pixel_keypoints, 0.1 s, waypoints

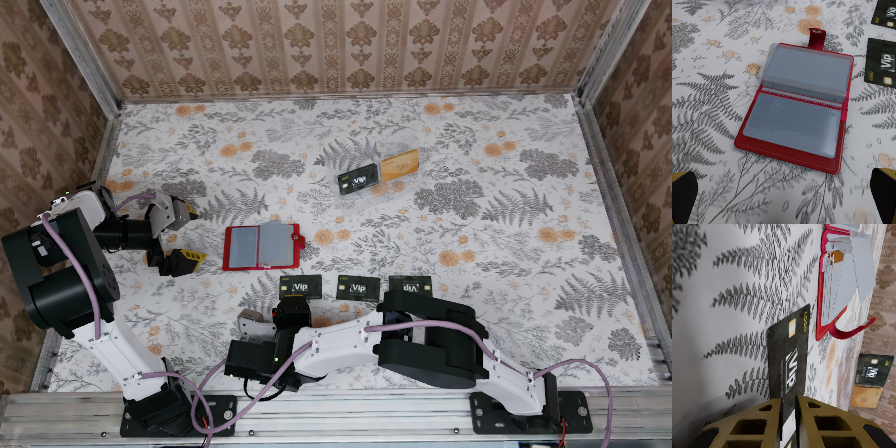R -76 154 979, 1 -49 87, -4 -87 -49, 8. L -276 24 997, 81 4 59, 31 81 -49, 93. Camera 947, -3 -50 -86

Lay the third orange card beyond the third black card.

R458678473464618474463604477 L296516501365557498355482502
